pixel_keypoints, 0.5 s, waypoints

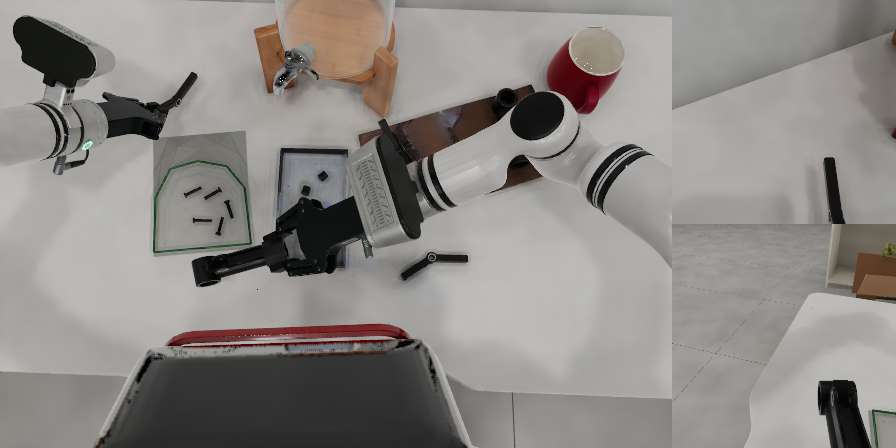R -67 32 703, -79 35 50, -25 -94 25, 30. L -245 -152 806, 30 -26 92, 87 47 -15, 9. Camera 796, 0 -29 -96

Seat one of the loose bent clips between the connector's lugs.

R526488500446552505442528495 L224470348326472349319450351
